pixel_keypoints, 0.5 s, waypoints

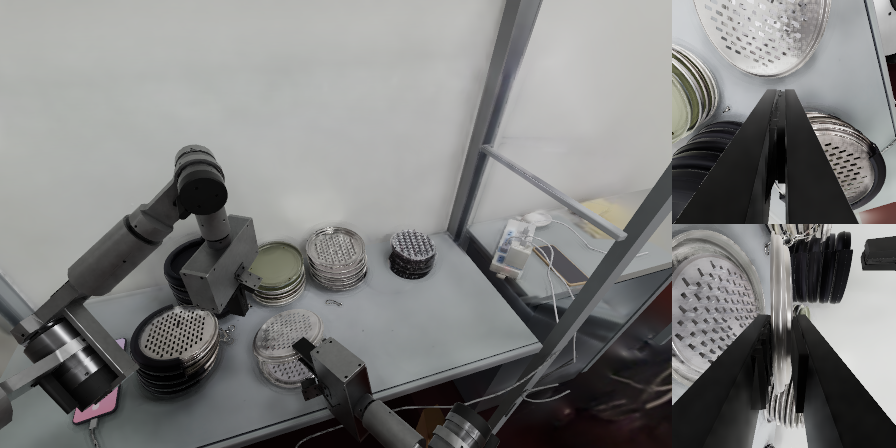R -62 240 608, -63 -22 74, -19 -89 -42, 11. L -182 156 599, 0 79 61, -24 60 -76, 0. Base. Camera 643, 0 -79 -62

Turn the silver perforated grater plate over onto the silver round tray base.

R509753514470704511467689515 L390555500 B500500500
